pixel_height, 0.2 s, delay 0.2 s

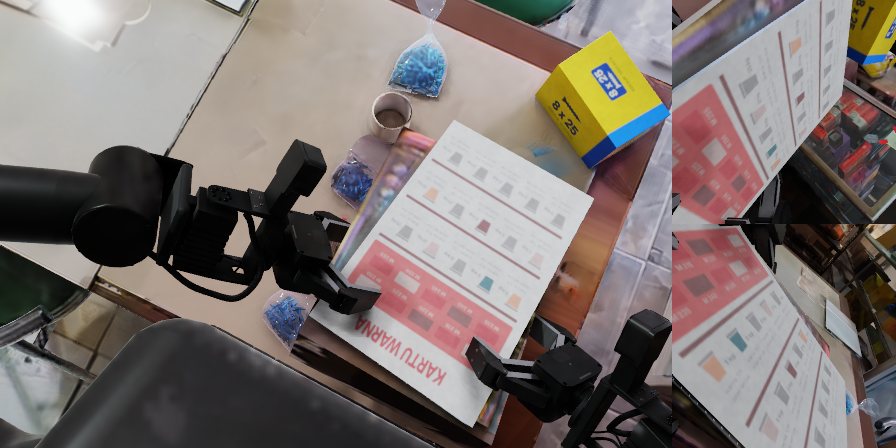R 186 770 58, -59 47 65, 77 58 27, 107. L 44 771 127, 87 48 -11, 22 -58 -79, 107. Camera 934, 0 97 23, 100 0 0

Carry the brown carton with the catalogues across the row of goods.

R509328158506495505500 L431296169498503492500
